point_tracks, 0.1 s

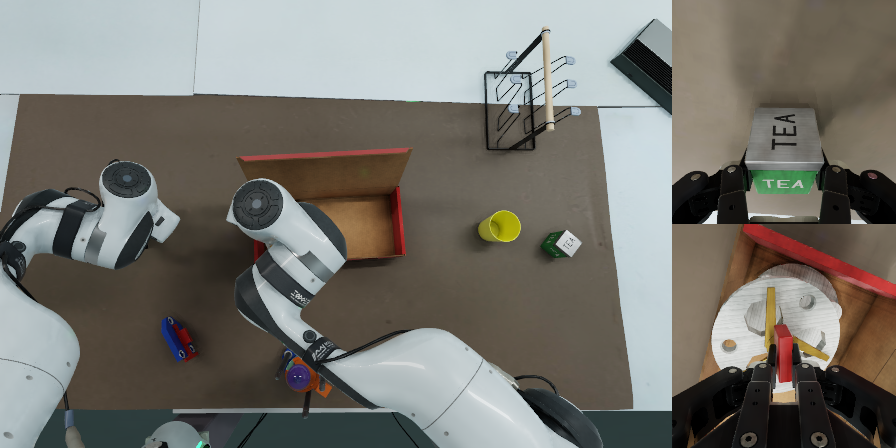R -105 19 780, -1 14 99, -42 -90 12, 15. L -498 14 845, -46 25 85, 27 95 -14, 50. Camera 882, 2 -15 -99
0: (283.2, 225.4, 0.661)
1: (293.6, 239.3, 0.778)
2: (287.4, 225.5, 0.782)
10: (134.7, 216.5, 0.743)
11: (139.9, 243.0, 0.841)
12: (134.6, 216.2, 0.850)

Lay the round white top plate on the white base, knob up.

0: (283.2, 225.3, 0.662)
1: (292.2, 236.3, 0.779)
2: (288.7, 228.4, 0.782)
10: (134.1, 216.1, 0.740)
11: (137.7, 235.0, 0.840)
12: (135.4, 223.6, 0.844)
